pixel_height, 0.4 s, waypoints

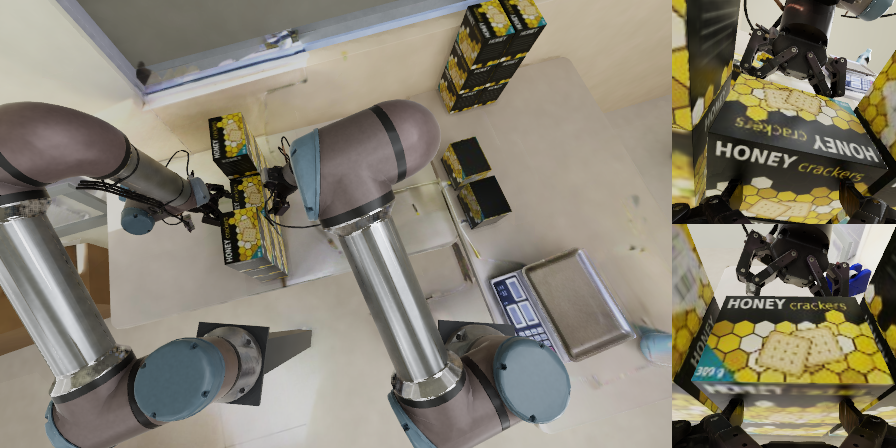R -266 978 384, -62 77 -14, -21 0 98, 88. L -367 980 358, 83 56 0, 19 -28 -94, 88. Camera 1175, -4 96 29, 100 4 0

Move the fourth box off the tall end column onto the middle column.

R272200198500500501500 L232209196499500501500
